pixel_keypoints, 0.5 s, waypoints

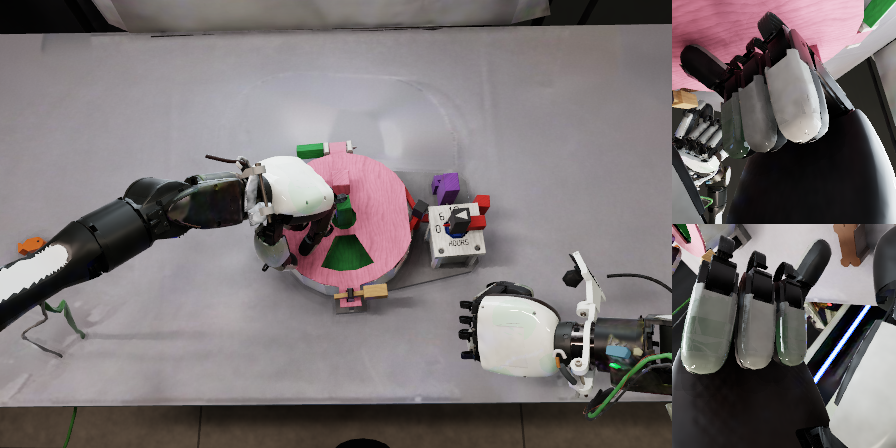R 224 136 797, 4 33 94, 98 15 -9, 30, tips 32 98 73, 37 45 78, 25 72 2, 41 69 -11, 56 66 -23. L -49 44 809, 38 82 43, 70 -56 45, 9, tips 29 -91 71, 31 -60 76, 11 -76 7, 25 -76 -5, 41 -76 -18. Camera 856, -3 -33 -94

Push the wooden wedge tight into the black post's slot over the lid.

R681635511637656510680665509t500499500i500500500m500500500 L423428481468537483455552485t500500500i500500500
